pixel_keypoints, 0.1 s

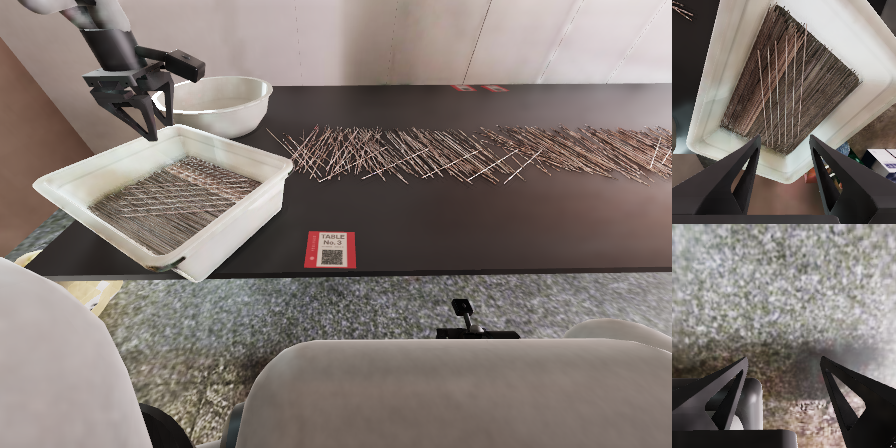R 349 345 697, 0 39 92, 100 -1 0, 89. L -313 -171 415, 0 70 71, 7 71 -70, 59. Base. Camera 389, 0 -70 -71

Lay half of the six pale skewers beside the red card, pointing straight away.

R639678500 L278228500312371495334341504 B510499500
